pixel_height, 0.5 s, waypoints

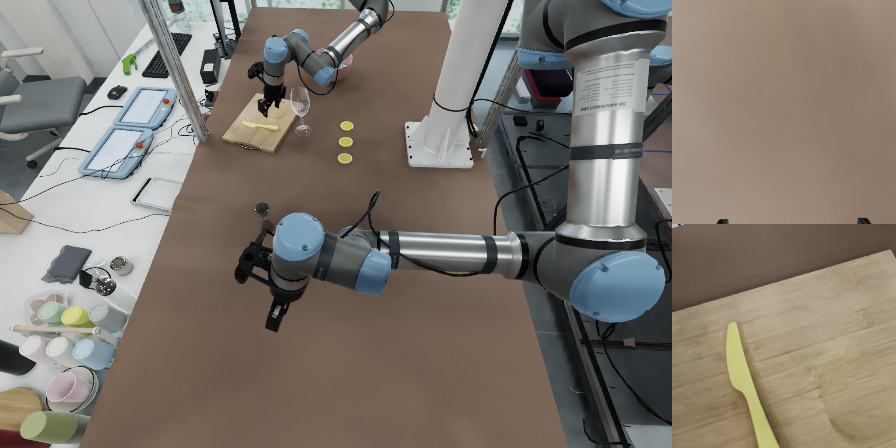R -271 925 1201, -22 96 17, 60 0 80, 69. L -120 753 286, -21 98 0, 29 6 95, 88. Camera 1015, 0 83 56, 100 0 0

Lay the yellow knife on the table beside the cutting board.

R272122057500501500501 L283306262500500500501
